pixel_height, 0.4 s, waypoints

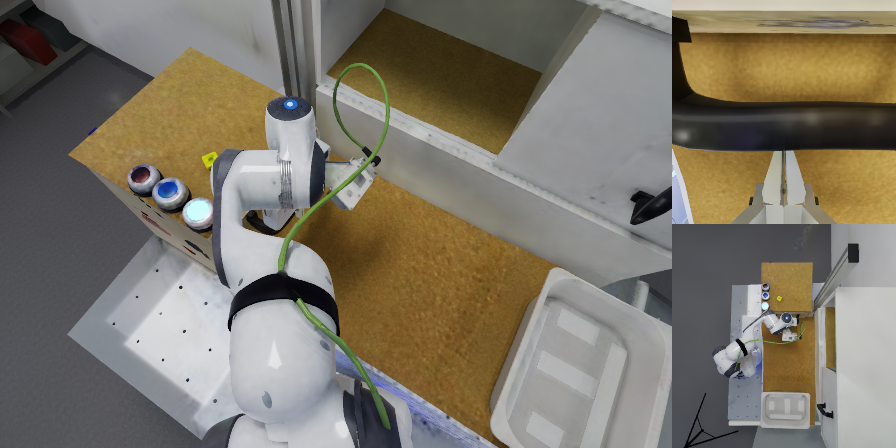R -80 773 398, -3 100 -5, 52 6 85, 0. Camera 926, 1 90 44, 100 -1 0

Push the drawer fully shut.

R293209151506501496500
